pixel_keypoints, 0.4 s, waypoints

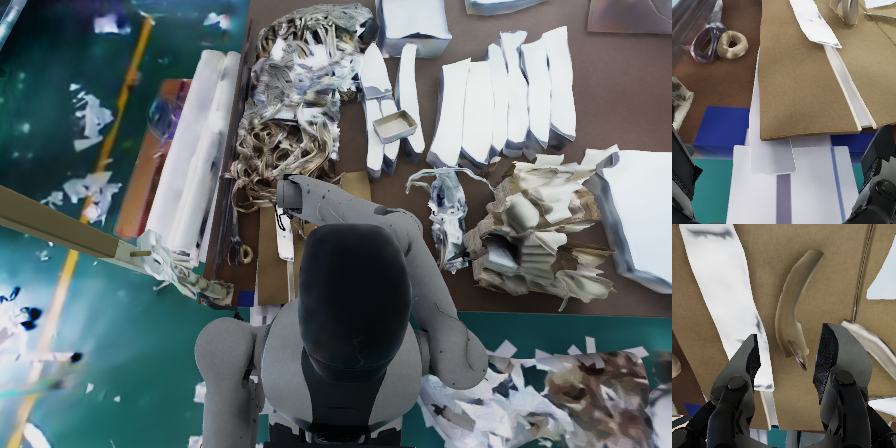R -129 -27 1155, -8 22 97, 100 -1 8, 43. L -247 280 1063, 3 -87 48, 100 3 -2, 121. Camera 1166, -1 -33 -94

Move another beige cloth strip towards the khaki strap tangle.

R460486554453500551473498547 L418689500
